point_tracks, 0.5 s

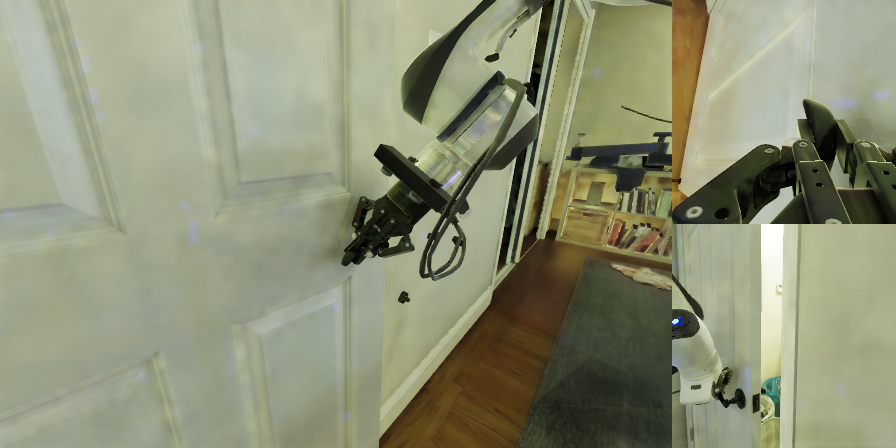R 36 54 506, -67 71 21, -58 -68 45, 21. Camera 343, -3 -95 -31
0: (403.0, 205.9, 0.481)
1: (362.6, 261.5, 0.497)
2: (348.9, 245.1, 0.515)

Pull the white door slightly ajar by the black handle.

0: (404.0, 202.4, 0.494)
1: (363.8, 259.0, 0.495)
2: (344.1, 232.8, 0.527)
